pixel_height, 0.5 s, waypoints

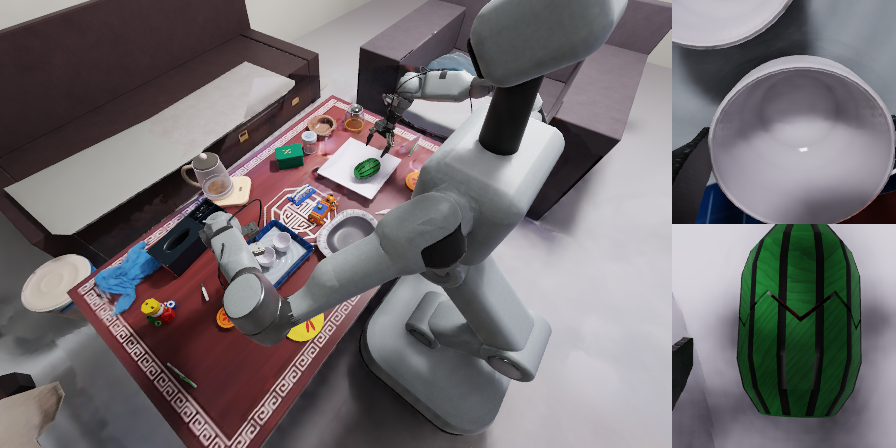R 169 901 1005, -43 84 -34, -62 0 78, 98. L -311 981 450, 0 100 1, 59 1 -81, 70. Camera 1035, 0 83 56, 100 0 0

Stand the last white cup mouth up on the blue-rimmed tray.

R374152134500500500501 L251272054500500500487
